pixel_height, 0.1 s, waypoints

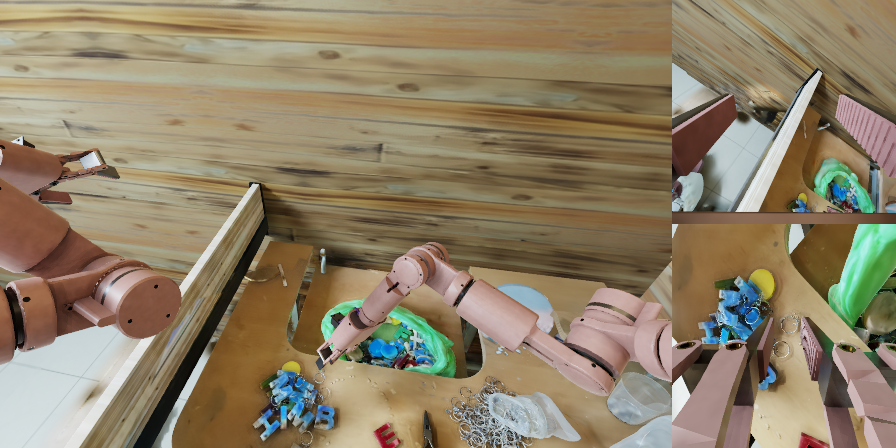R -19 676 378, -43 90 4, 75 33 57, 24. L -410 281 466, 0 62 79, 88 -37 29, 81. Base. Camera 743, 0 61 79, 100 0 0

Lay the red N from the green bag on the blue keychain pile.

R330354086500500499499 L093186462500500500500 B500500500
